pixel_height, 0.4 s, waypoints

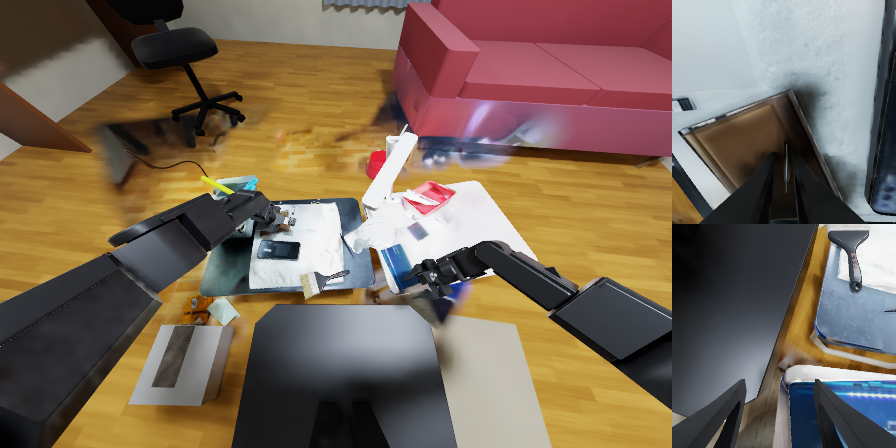R 232 589 116, -61 76 -20, -30 1 95, 53. L -242 675 376, 5 99 15, -20 16 -97, 15. Base. Camera 698, 0 87 50, 100 0 0

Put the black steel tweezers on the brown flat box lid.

R412288109499500500501 L277225024499500500501 B500500499
